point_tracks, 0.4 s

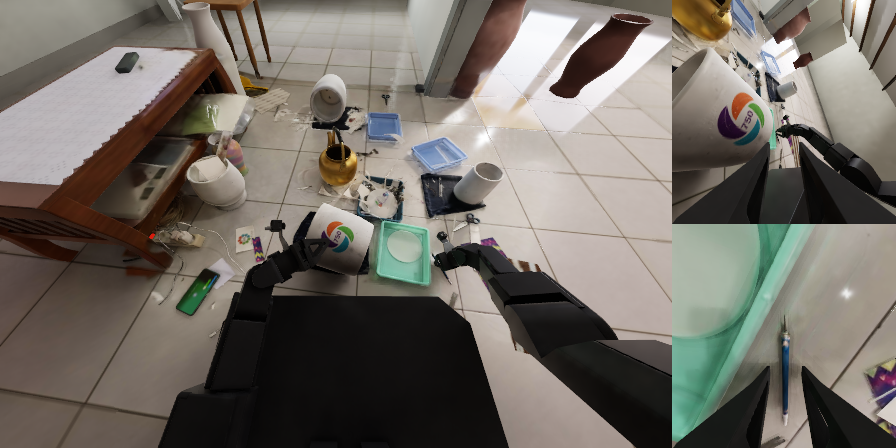R 433 159 780, -6 36 93, 95 -27 16, 35. L -35 51 498, 76 -38 52, 47 -23 -85, 32. Base. Camera 772, 0 -50 -86
0: (459.7, 256.5, 0.668)
1: (434.6, 264.4, 0.775)
2: (446.0, 260.3, 0.784)
10: (281.3, 266.0, 0.436)
11: (326.9, 241.9, 0.476)
12: (318.8, 244.7, 0.521)
base: (0.000, 0.000, 0.000)

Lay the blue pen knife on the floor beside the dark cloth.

0: (459.8, 257.8, 0.669)
1: (434.6, 265.5, 0.776)
2: (446.2, 261.4, 0.786)
10: (281.3, 266.0, 0.436)
11: (327.0, 241.9, 0.476)
12: (318.8, 244.7, 0.521)
base: (0.000, 0.000, -0.001)
